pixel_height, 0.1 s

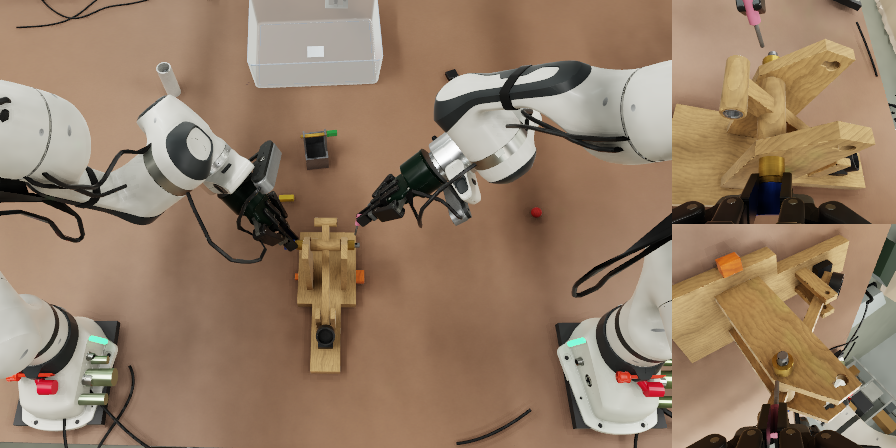R 43 952 456, -75 57 -35, -2 -54 -84, 9. L -98 991 424, 58 71 -40, -4 -46 -89, 20. Camera 1154, -1 91 42, 100 1 0

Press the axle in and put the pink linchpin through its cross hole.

R364219201500500500491 L291241164500500500480
